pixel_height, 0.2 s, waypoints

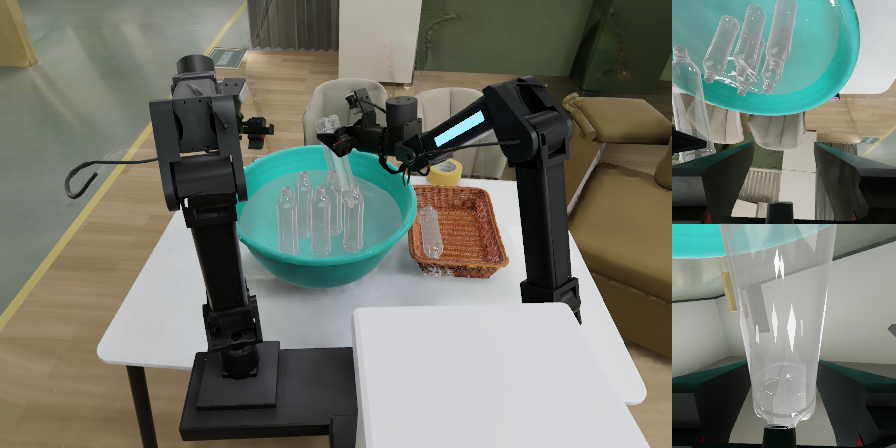R -12 482 926, -84 16 52, -54 -19 -82, 49. L -175 459 843, 25 68 69, -96 11 24, 55. Camera 847, 1 62 79, 100 -1 0

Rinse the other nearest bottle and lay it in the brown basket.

R330130375500500500459 L246143388500500500501
